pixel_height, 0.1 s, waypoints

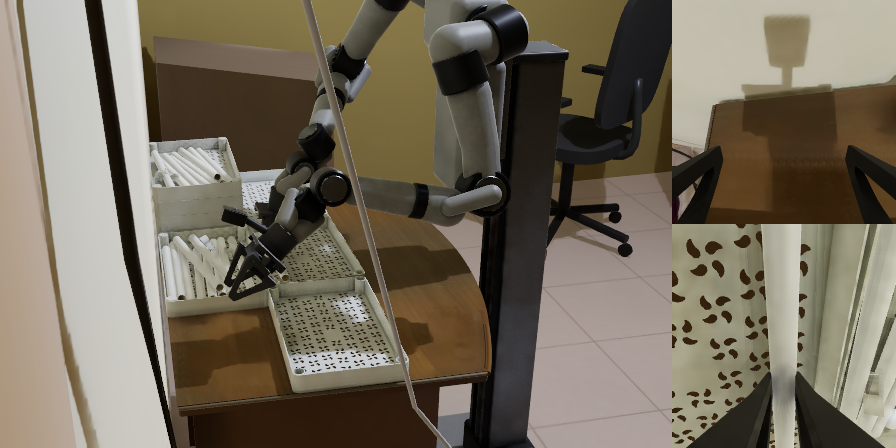R -133 797 1730, -19 98 -5, -95 -19 -25, 15. L -178 706 1372, -70 65 -29, -20 20 96, 89. Base. Camera 834, 0 39 92, 100 0 0

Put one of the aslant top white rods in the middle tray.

R276252025502501498496 L233287128500500500500 B500500500
